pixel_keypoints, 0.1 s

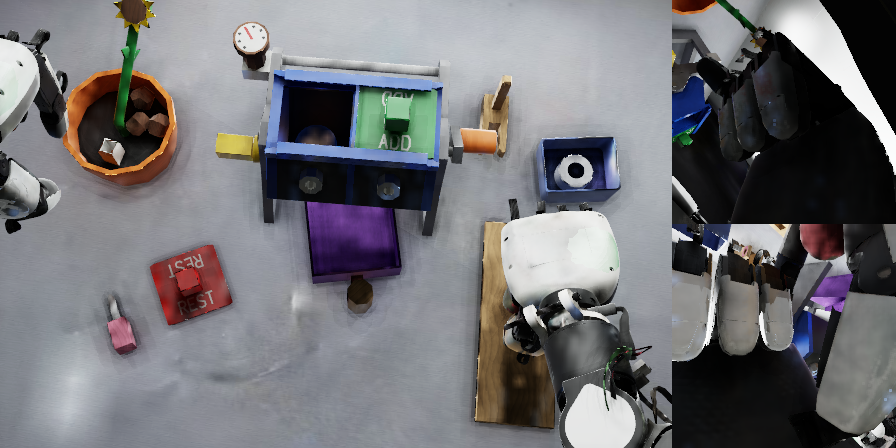R 174 70 870, -48 18 86, -12 96 -27, 25, tips 44 98 68, 46 47 73, 27 74 5, 40 74 -9, 51 73 -27. L -230 -53 742, 70 25 67, 9 -96 27, 37, tips 35 -104 70, 35 -41 72, 12 -75 5, 24 -76 -10, 38 -78 -26. Camera 890, 0 -27 -96

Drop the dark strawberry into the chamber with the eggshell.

R792572456692583457691615464t500500500 L103326500222347501209457499t500500500i500499500
